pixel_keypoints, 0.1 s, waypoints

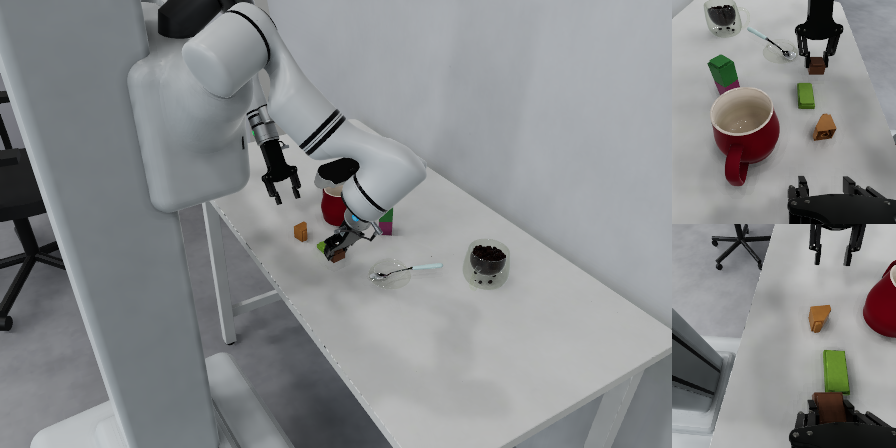R 1 58 1228, -30 50 81, 79 -34 50, 31. L -120 -70 1405, 32 95 6, -83 31 -46, 45. Camera 780, 0 -83 -56

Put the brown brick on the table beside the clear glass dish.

R522525498495571500509561495 L436389499439465498464451501
